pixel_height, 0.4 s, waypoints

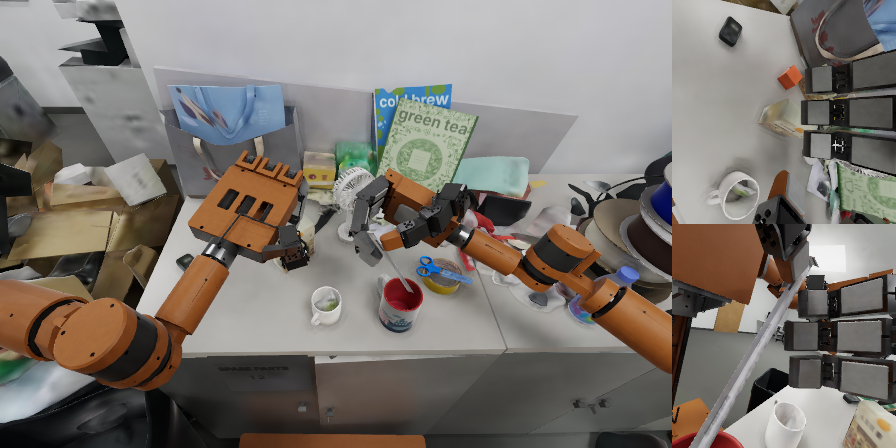R 67 400 340, -43 10 -90, 67 -63 -39, 12, tips -135 -60 124, -122 -84 121, -85 -98 113, -67 -125 102. L -83 462 400, 0 100 6, -45 -5 89, 32, tips -134 63 125, -128 101 124, -103 126 124, -80 151 112. Base. Head 0 46. Camera 656, 1 72 69, 100 -1 0

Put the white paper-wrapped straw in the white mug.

R373253234500500500499t500500500i500500501m500500500r500500500 L290241194500500500499t500501499i500500500r501499500 B500500500 E500499
